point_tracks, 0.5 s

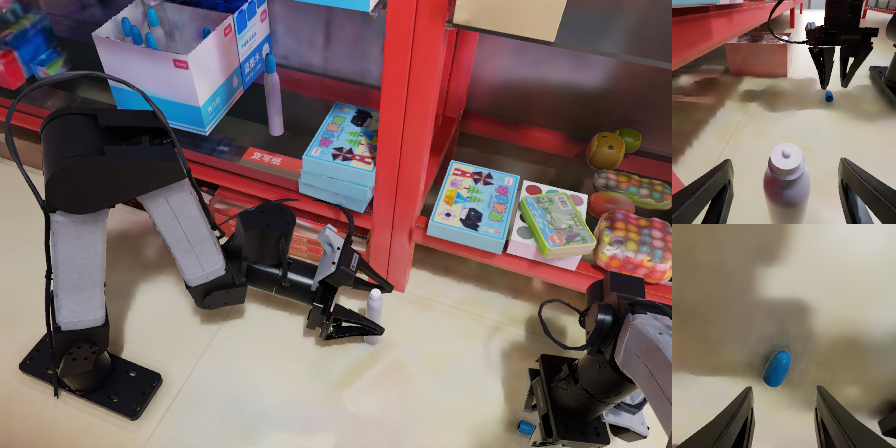R 255 253 713, -22 61 76, -3 77 -63, 41. L 59 114 777, 95 30 0, -23 72 -65, 69. Camera 736, 0 -68 -74
0: (589.7, 386.2, 0.621)
1: (532.2, 400.2, 0.732)
2: (541.4, 447.9, 0.693)
10: (296.4, 280.1, 0.778)
11: (372.8, 333.7, 0.748)
12: (384.5, 281.2, 0.806)

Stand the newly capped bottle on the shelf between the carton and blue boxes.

0: (595.9, 385.6, 0.623)
1: (535.1, 396.0, 0.735)
2: (529.7, 439.7, 0.695)
10: (296.2, 280.2, 0.778)
11: (372.6, 333.7, 0.749)
12: (384.3, 281.4, 0.807)
